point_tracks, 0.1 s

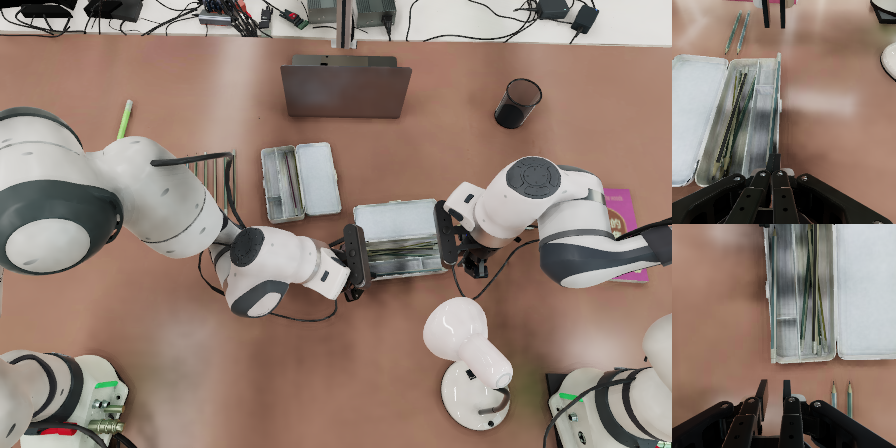R 272 74 926, -3 40 92, -7 -92 39, 19. L 76 115 959, 65 23 72, 10 92 -39, 0. Camera 965, 1 -39 -92
0: (481.9, 238.2, 0.816)
1: (464.4, 267.2, 0.918)
2: (461.1, 250.1, 0.933)
10: (334.7, 267.5, 0.872)
11: (370.7, 280.3, 0.955)
12: (369.5, 271.6, 0.963)

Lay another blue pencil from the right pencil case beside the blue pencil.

0: (465.3, 236.2, 0.816)
1: (450.3, 265.3, 0.918)
2: (447.5, 248.6, 0.933)
10: (333.7, 269.0, 0.877)
11: (369.1, 282.4, 0.960)
12: (367.9, 273.6, 0.968)
